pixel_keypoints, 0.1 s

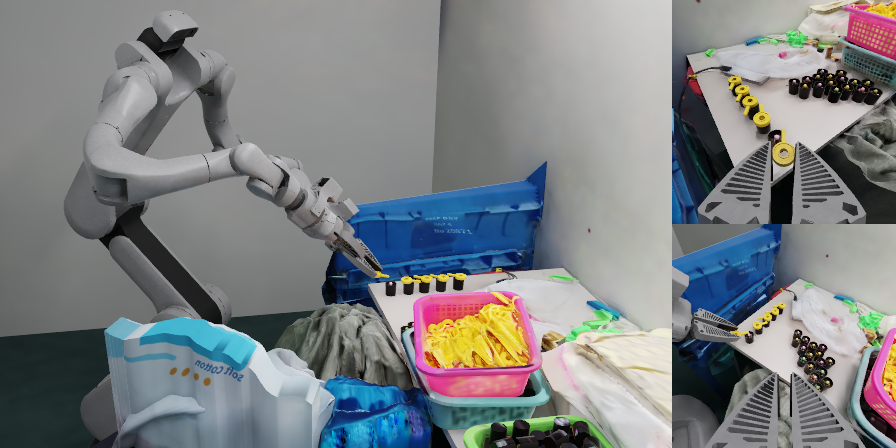R 52 71 1816, 60 52 61, 66 11 -74, 15. L 108 130 2079, 69 72 -8, -43 31 -85, 29. Camera 907, 0 -94 -34

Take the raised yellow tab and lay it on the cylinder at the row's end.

R492505500515541501527544498 L509523500536572502540565498
